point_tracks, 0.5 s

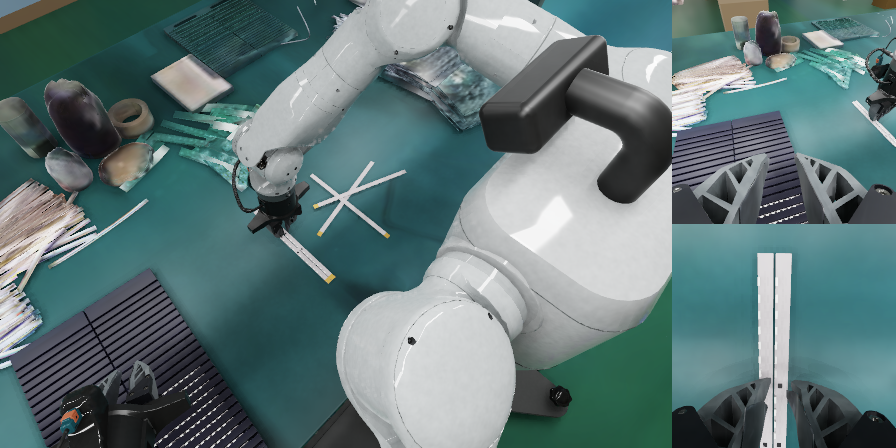R -108 14 904, 0 52 86, 71 -60 36, 18. L -259 186 521, -32 -34 88, 92 -35 20, 19. Camera 798, 0 -51 -86
0: (279.3, 199.2, 0.801)
1: (278.8, 236.2, 0.897)
2: (292.3, 225.4, 0.910)
10: (113.6, 453.7, 0.415)
11: (143.3, 367.6, 0.525)
12: (111.3, 380.8, 0.517)

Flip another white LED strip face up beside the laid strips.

0: (278.1, 192.4, 0.782)
1: (278.0, 231.0, 0.878)
2: (291.7, 220.1, 0.892)
10: (113.6, 453.8, 0.415)
11: (142.9, 367.9, 0.525)
12: (111.9, 380.7, 0.517)
